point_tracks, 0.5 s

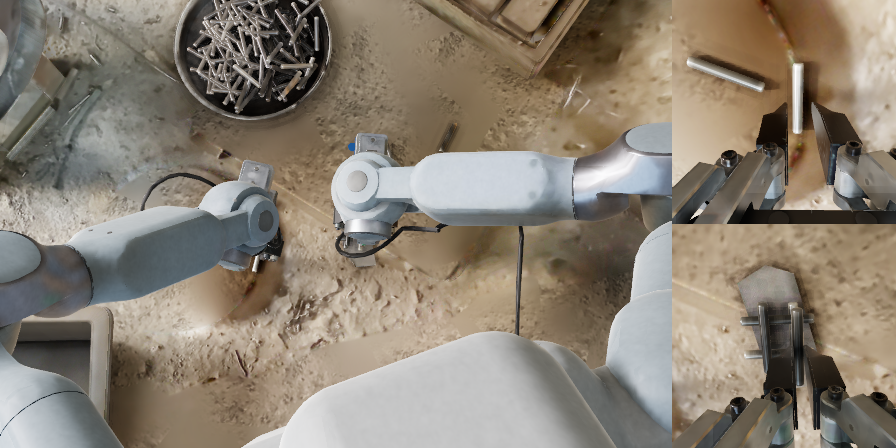R 42 9 1407, 0 18 98, 100 8 -2, 8. L -123 44 1423, -1 18 98, 98 22 -3, 16. Camera 1438, 0 -18 -98
0: (365.8, 215.4, 1.289)
1: (354.5, 229.2, 1.408)
2: (372.3, 230.6, 1.407)
10: (250.7, 239.9, 1.304)
11: (268.5, 254.6, 1.422)
12: (246.1, 249.5, 1.423)

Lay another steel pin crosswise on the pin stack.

0: (366.6, 217.2, 1.304)
1: (357.9, 230.9, 1.423)
2: (370.6, 231.9, 1.422)
10: (251.6, 242.8, 1.323)
11: (268.3, 257.1, 1.441)
12: (247.6, 252.4, 1.442)
